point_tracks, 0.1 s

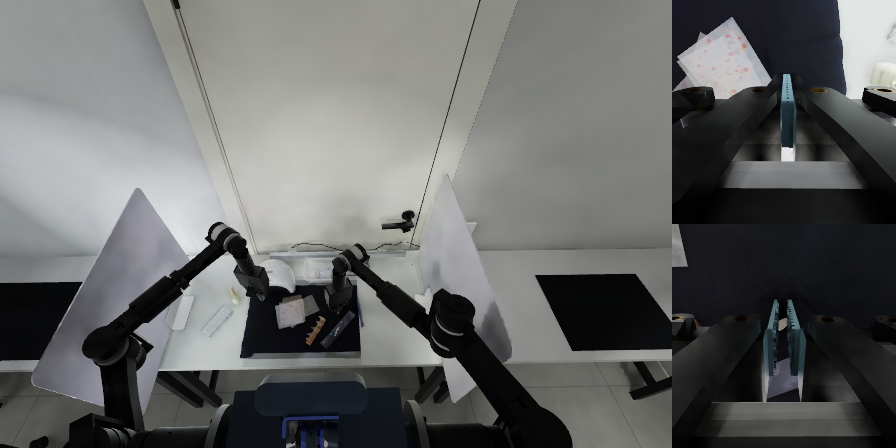R 6 346 1278, -2 61 79, 91 -32 27, 6. L -277 272 1184, 2 60 80, -97 -18 16, 0. Camera 1206, 0 -66 -75
0: (338.2, 296.7, 1.183)
1: (334.6, 310.8, 1.274)
2: (340.5, 308.3, 1.281)
10: (254.7, 281.9, 1.089)
11: (259.5, 296.0, 1.186)
12: (264.4, 297.2, 1.183)

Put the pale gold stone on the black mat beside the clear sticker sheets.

0: (338.1, 296.4, 1.181)
1: (333.3, 311.2, 1.270)
2: (341.6, 307.6, 1.281)
10: (254.7, 281.9, 1.089)
11: (259.4, 296.0, 1.186)
12: (264.4, 297.2, 1.183)
